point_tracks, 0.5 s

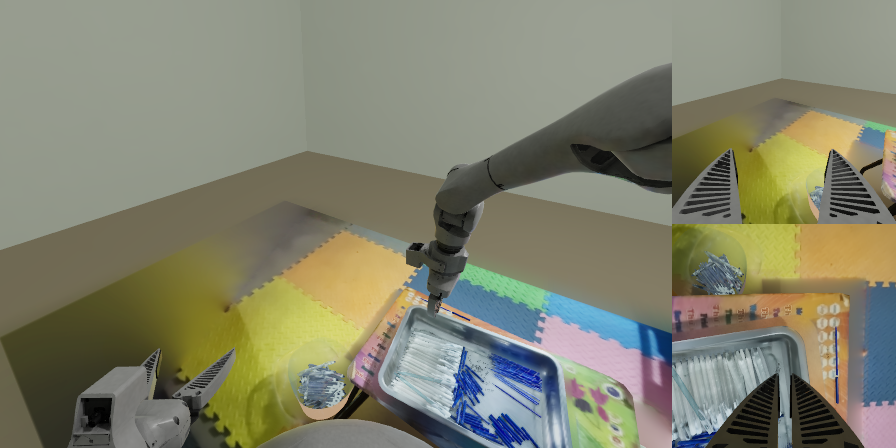R 275 244 761, 7 81 58, 62 -49 61, 14. L -250 235 481, -3 -16 99, 100 0 3, 119. Base. Camera 677, 1 -87 -50
0: (440.5, 281.5, 0.692)
1: (431.4, 315.2, 0.751)
2: (436.3, 306.9, 0.772)
10: (152.2, 413.7, 0.363)
11: (234.7, 355.7, 0.484)
12: (155.1, 356.9, 0.479)
base: (0.000, 0.000, 0.000)

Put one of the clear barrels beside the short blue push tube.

0: (438.4, 293.6, 0.655)
1: (428.0, 329.4, 0.710)
2: (433.8, 320.5, 0.732)
10: (152.2, 413.6, 0.363)
11: (234.7, 355.6, 0.484)
12: (155.1, 356.8, 0.479)
base: (0.000, 0.000, -0.001)
